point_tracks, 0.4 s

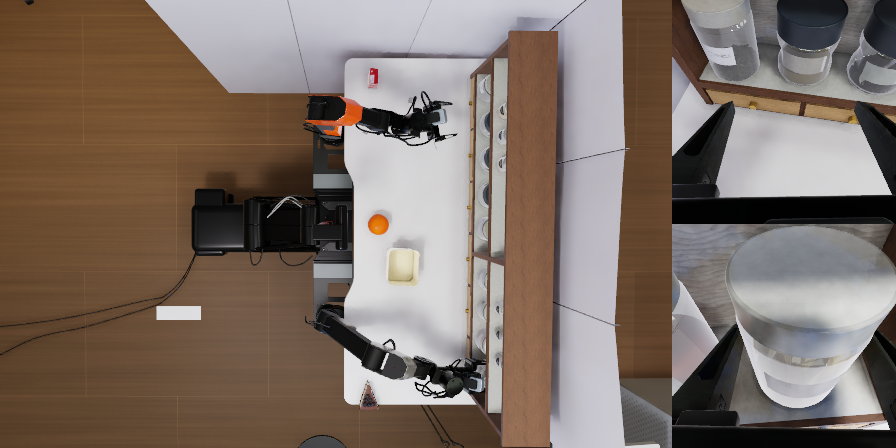R 500 496 1881, 96 9 27, -10 99 2, 79. L 363 -327 1811, 92 -17 35, 17 99 3, 92. Camera 2001, 1 3 -100
0: (456.4, 375.6, 1.849)
1: (491.4, 361.3, 1.881)
2: (488.1, 391.5, 1.882)
10: (418.5, 123.5, 1.769)
11: (454.7, 137.2, 1.813)
12: (448.9, 101.7, 1.810)

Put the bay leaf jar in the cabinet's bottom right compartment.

0: (456.4, 375.6, 1.849)
1: (491.1, 363.6, 1.881)
2: (488.4, 389.3, 1.882)
10: (411.7, 122.6, 1.759)
11: (448.1, 136.8, 1.804)
12: (442.3, 100.7, 1.801)
